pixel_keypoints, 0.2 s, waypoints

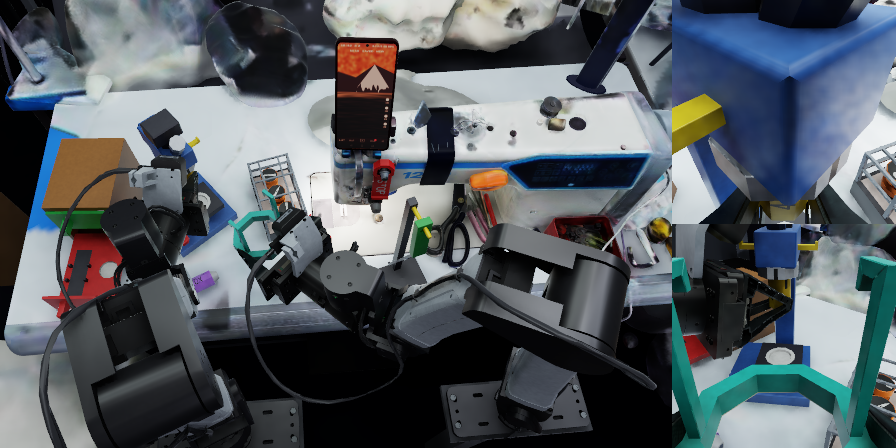R -104 20 760, -75 -51 42, 66 -66 36, 78. L -237 -71 820, 7 -75 66, 100 6 -3, 24. Camera 826, 0 -47 -88

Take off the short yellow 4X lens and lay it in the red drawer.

R489589500406552501451489499 L333521501363435502338435501
